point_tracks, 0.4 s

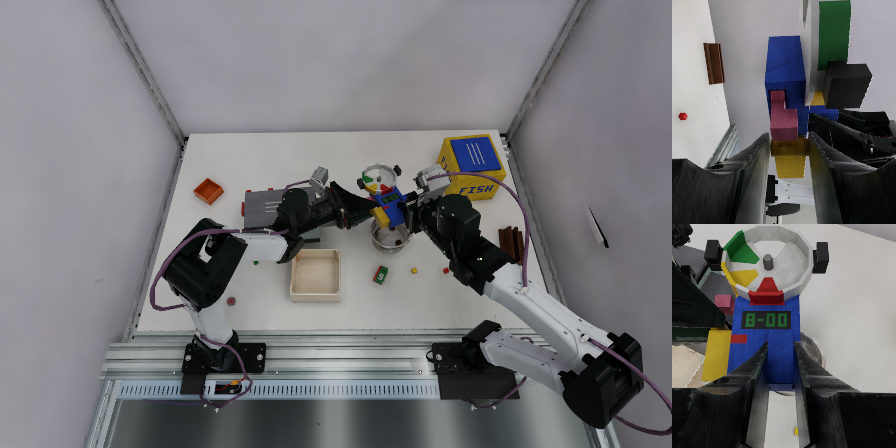R 158 -49 852, -41 -62 66, 90 -37 21, 16. L 84 -41 887, 91 -38 19, -3 -50 -86, 29. Camera 966, -2 -51 -86
0: (434.9, 236.2, 0.772)
1: (397.6, 205.5, 0.848)
2: (411.0, 199.9, 0.856)
10: (325.4, 225.7, 0.865)
11: (371.4, 201.2, 0.866)
12: (370.3, 212.2, 0.908)

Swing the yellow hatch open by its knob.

0: (434.6, 236.2, 0.773)
1: (400.3, 204.5, 0.851)
2: (407.8, 201.4, 0.855)
10: (317.6, 238.0, 0.849)
11: (364.0, 216.0, 0.863)
12: (363.7, 220.3, 0.880)
